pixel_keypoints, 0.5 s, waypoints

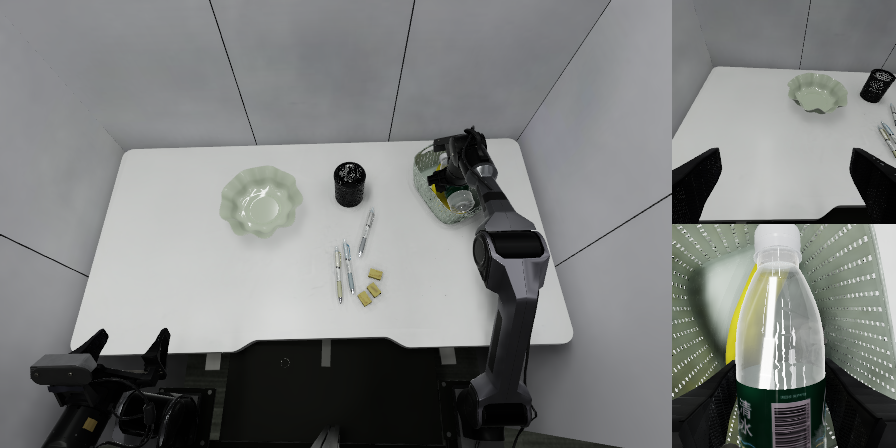R 307 -102 953, 18 24 95, 97 -19 -14, 61. L -335 186 603, 5 -59 80, 100 -4 -8, 100. Camera 899, -2 -43 -90

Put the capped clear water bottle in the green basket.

R625413506605441506632433507 L255777500
